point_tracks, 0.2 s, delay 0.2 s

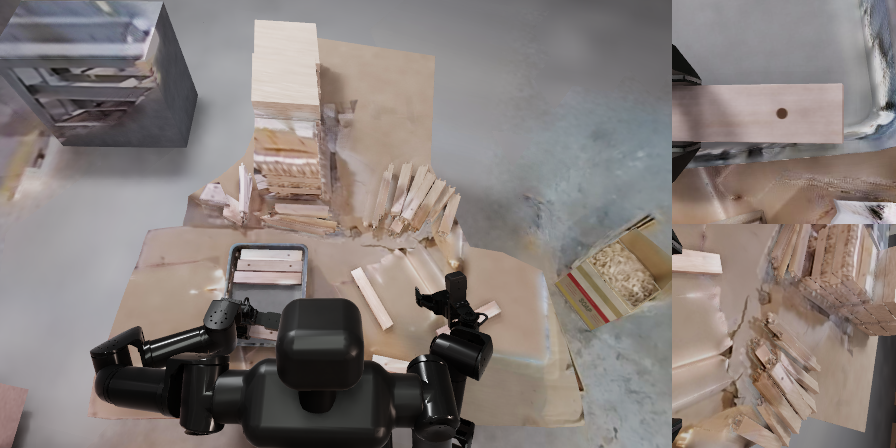R 289 177 1240, -24 -43 87, 96 -23 15, 107. L -290 346 1352, -1 49 87, -16 86 -48, 42. Camera 1428, 1 -48 -88
0: (451.1, 306.5, 1.136)
1: (412.2, 287.9, 1.230)
2: (451.2, 277.2, 1.250)
10: (241.0, 318.6, 1.248)
11: (245.5, 338.3, 1.338)
12: (250.5, 319.8, 1.367)

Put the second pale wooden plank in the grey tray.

10: (248.7, 318.1, 1.250)
11: (254.1, 335.5, 1.343)
12: (256.8, 321.6, 1.366)
